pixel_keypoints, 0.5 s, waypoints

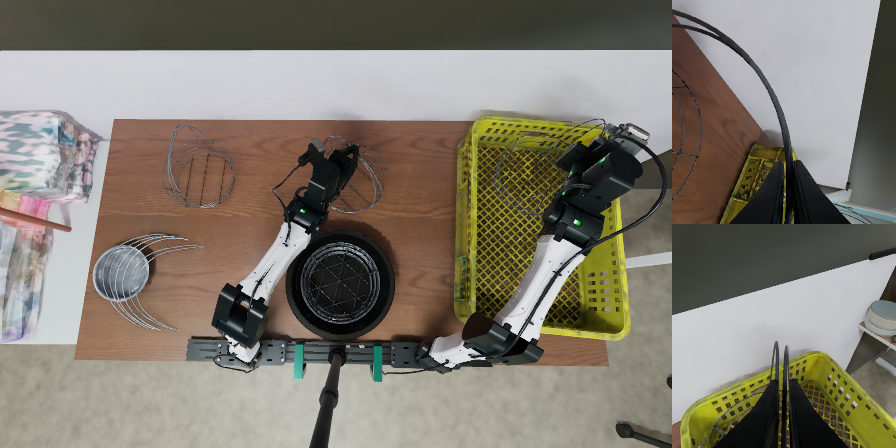R 544 -171 715, 55 -71 44, 82 55 -15, 7. L 43 -188 888, 46 -74 49, 26 -41 -87, 7. Camera 1102, -1 -22 -98

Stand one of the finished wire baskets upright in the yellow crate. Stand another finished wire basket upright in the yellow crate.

R722426660729375650736381652 L495442515517393521515399513
